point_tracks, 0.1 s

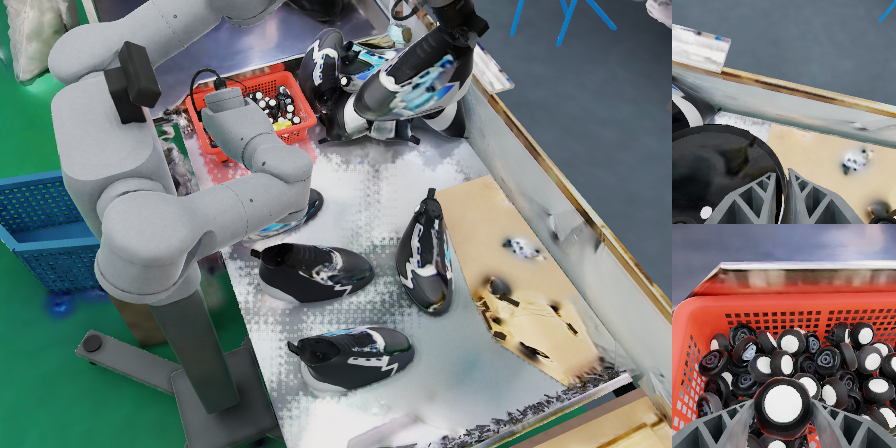R -271 -287 1471, -17 -22 96, 96 -26 10, 29. L 256 -340 1134, 47 38 80, 54 59 -60, 6. Camera 1146, 0 -59 -81
0: (226.8, 110.9, 1.356)
1: (217.9, 111.3, 1.468)
2: (236.9, 106.6, 1.474)
10: (449.4, 5.1, 1.038)
11: (473.6, 49.9, 1.126)
12: (464.4, 44.3, 1.141)

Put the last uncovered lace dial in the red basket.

0: (227.1, 115.1, 1.367)
1: (223.6, 113.9, 1.481)
2: (231.4, 112.0, 1.483)
10: (449.2, 5.1, 1.038)
11: (472.5, 49.2, 1.128)
12: (465.5, 44.9, 1.140)
